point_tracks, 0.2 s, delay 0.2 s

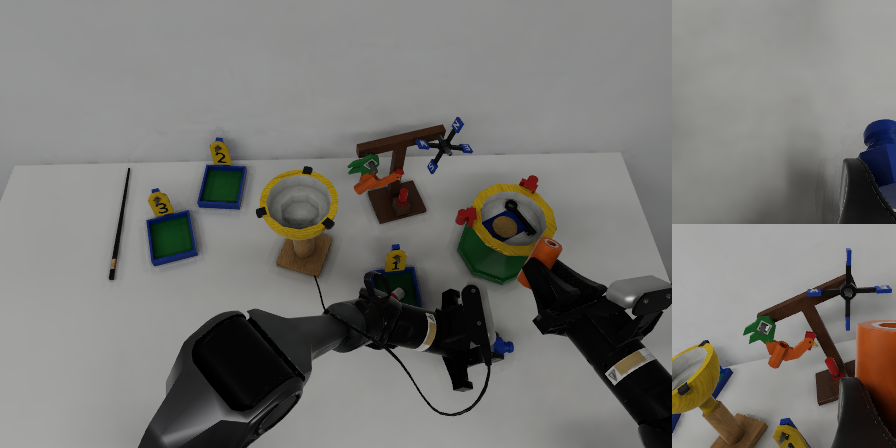R 255 54 622, -40 -70 59, 84 -3 54, 27. L 234 184 757, 85 28 45, 0 85 -53, 26. Camera 782, 0 -52 -86
0: (614.1, 350.3, 0.551)
1: (531.2, 269.1, 0.609)
2: (554.8, 266.3, 0.634)
10: (430.8, 331.6, 0.703)
11: (494.5, 362.0, 0.745)
12: (489.5, 331.8, 0.769)

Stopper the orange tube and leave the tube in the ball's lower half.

0: (608.0, 327.5, 0.583)
1: (547.8, 253.3, 0.665)
2: (552.2, 260.6, 0.678)
10: (425.7, 322.9, 0.689)
11: (495.0, 338.5, 0.732)
12: (490.8, 326.0, 0.744)
